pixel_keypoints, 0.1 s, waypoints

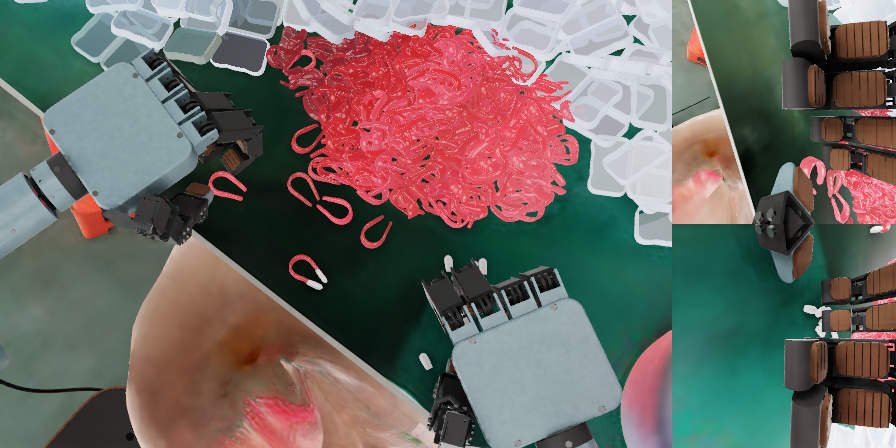R 108 102 752, -5 18 98, -3 98 -18, 26, tips -72 -77 104, -74 -111 111, -52 -124 110, -14 -82 62, 5 -92 54. L -109 -46 787, 17 32 93, 53 -83 19, 17, tips -69 82 100, -72 115 108, -44 111 100, -12 82 61, 8 92 52. Camera 756, 1 -33 -94

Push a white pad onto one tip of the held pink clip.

R647661504618629504618714503t500500500i500500500m500501500r500500499l500500499 L341342500394406500375448500t500500500m500499499r500500500l500500501
